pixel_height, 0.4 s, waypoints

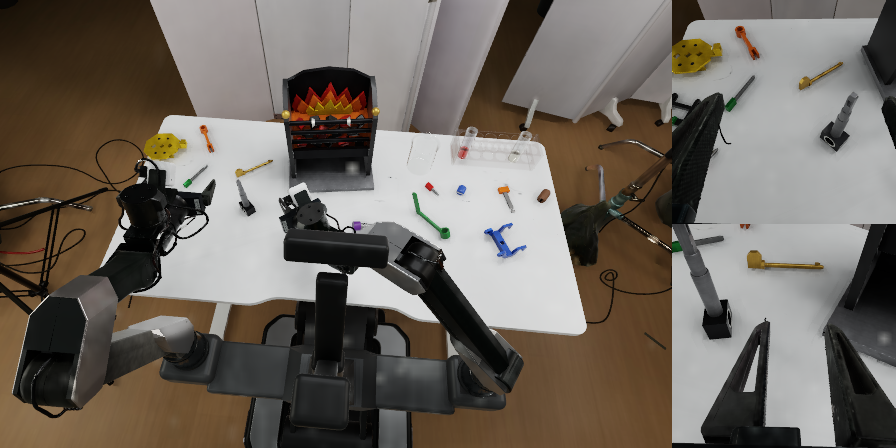R -109 798 531, -51 26 82, 85 1 52, 32. L -308 667 486, 8 32 94, 100 1 -9, 94. Camera 902, 1 87 50, 100 -1 0

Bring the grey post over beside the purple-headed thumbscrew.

R247200067499483499499 L189182235500500500500
